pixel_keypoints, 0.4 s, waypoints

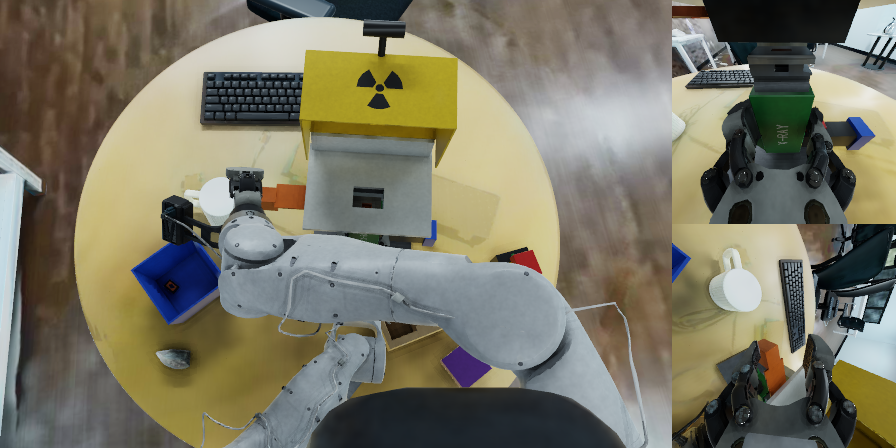R -155 -60 872, -22 -48 85, 13 -88 -46, 62. L 54 0 982, 9 -94 32, 100 8 -4, 66. Camera 1030, 0 -33 -94

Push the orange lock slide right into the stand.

R412487530406471527409403525 L524594493542501493516498492
